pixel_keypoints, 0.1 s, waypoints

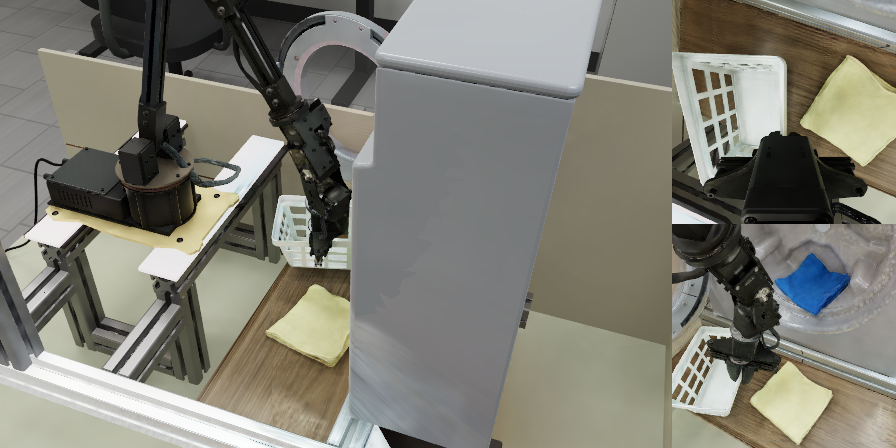R -19 31 945, 0 60 80, -5 80 -60, 7. Camera 705, 0 -77 -64

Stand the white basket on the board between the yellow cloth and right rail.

R477437465481518467480536471
